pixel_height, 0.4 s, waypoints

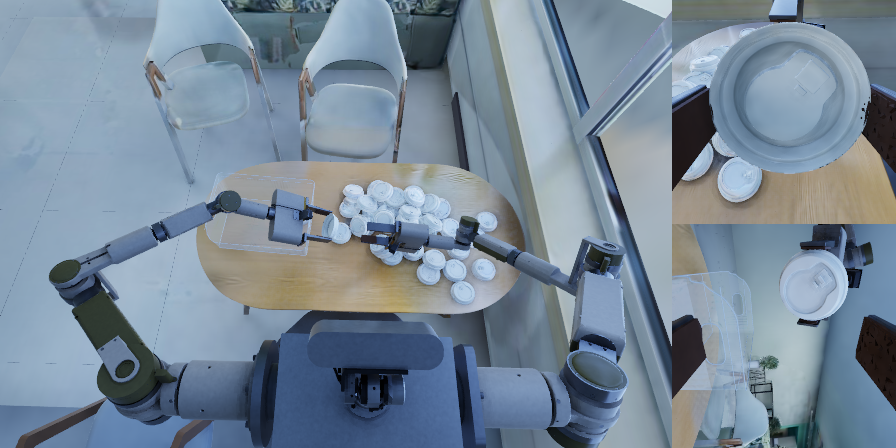R 86 1063 477, -99 -13 9, 13 -99 -1, 84. L -40 1010 475, 88 48 0, -1 2 -100, 79. Camera 1268, -1 90 43, 100 1 0

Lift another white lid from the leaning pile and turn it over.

R372235171504473452500 L312226245502501521460
